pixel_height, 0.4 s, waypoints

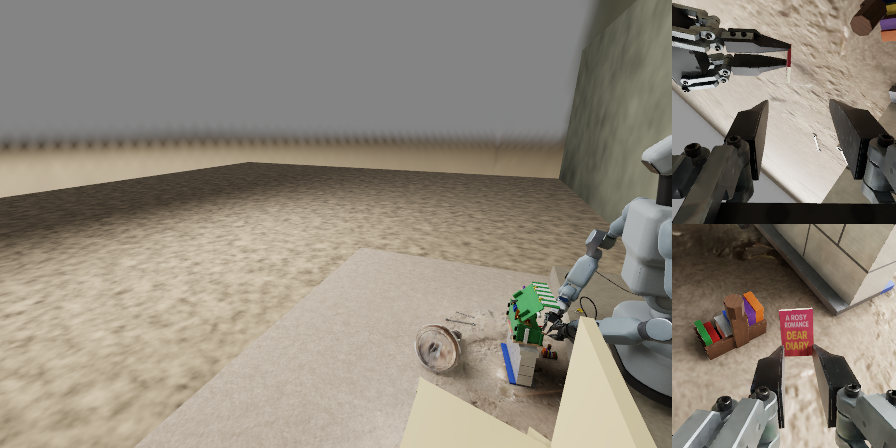R 1185 1128 1671, -65 60 -46, -66 -15 74, 20. L 1163 1074 1591, -1 58 82, -61 64 -46, 40. Camera 1219, 0 28 96, 100 0 0

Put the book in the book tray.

R545333092500500500480 L552333140500504503499
